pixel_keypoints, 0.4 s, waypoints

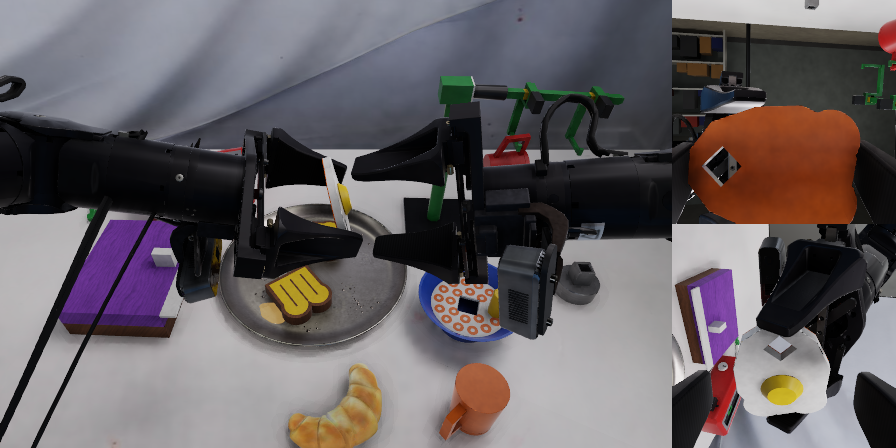R 37 -11 365, -95 4 32, -25 -72 -64, 79. L -1 -15 383, 96 13 26, -11 -67 74, 85. Camera 497, -1 -73 -68

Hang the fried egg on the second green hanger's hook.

R655470541519539544489403542 L352441500495441463504512543
